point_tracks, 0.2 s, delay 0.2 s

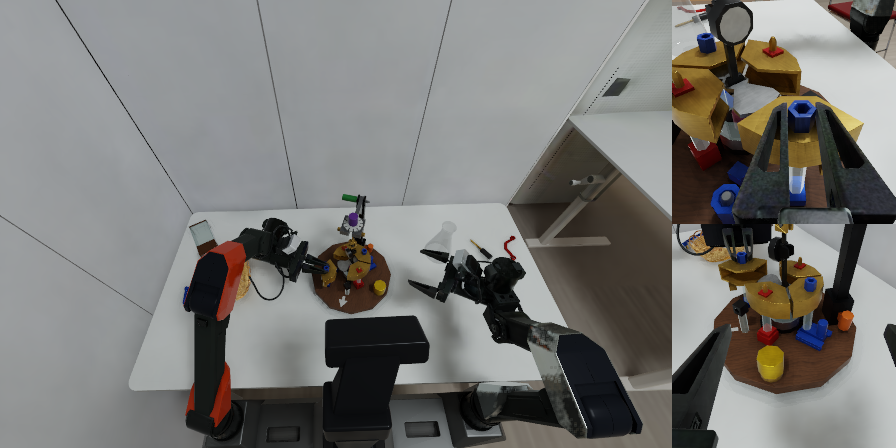R 209 108 724, -86 -31 40, 49 -71 52, 91. L -32 123 798, 97 25 -7, -24 75 -61, 16. Camera 831, -2 -62 -79
0: (469.4, 285.8, 0.677)
1: (411.6, 285.0, 0.696)
2: (426.5, 250.5, 0.753)
10: (283.2, 257.0, 0.806)
11: (322.8, 273.8, 0.787)
12: (326.2, 262.9, 0.809)

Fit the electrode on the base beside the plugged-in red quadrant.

0: (469.4, 285.8, 0.677)
1: (411.5, 285.2, 0.696)
2: (426.5, 250.4, 0.753)
10: (285.0, 266.2, 0.786)
11: (328.9, 271.4, 0.791)
12: (328.9, 265.0, 0.803)
